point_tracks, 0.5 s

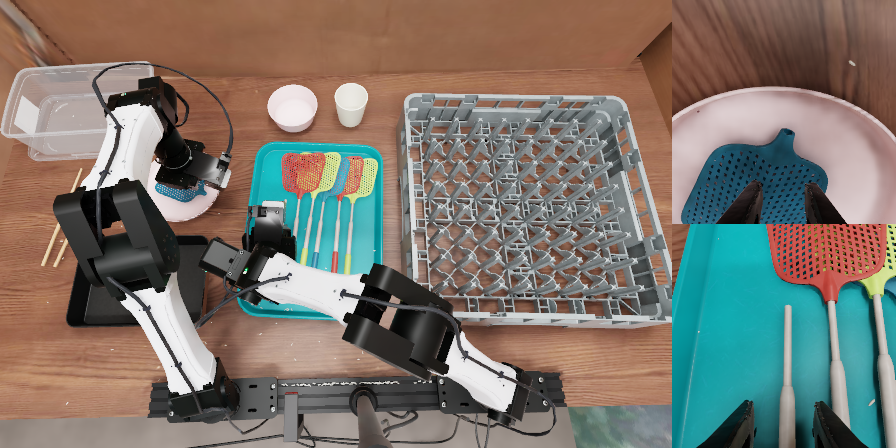R -124 11 793, 7 -46 88, 100 6 -5, 26. L -308 -92 809, -2 36 93, -21 91 -36, 22. Camera 793, -1 -33 -94
0: (264.4, 260.2, 0.687)
1: (267.3, 228.7, 0.794)
2: (288.8, 230.0, 0.792)
10: (173.4, 152.3, 0.697)
11: (191.5, 190.5, 0.801)
12: (198.2, 173.7, 0.816)

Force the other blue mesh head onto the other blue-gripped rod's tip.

0: (264.5, 260.2, 0.687)
1: (267.2, 228.7, 0.794)
2: (288.9, 230.0, 0.792)
10: (179.6, 147.7, 0.698)
11: (198.0, 185.6, 0.804)
12: (205.3, 169.0, 0.817)
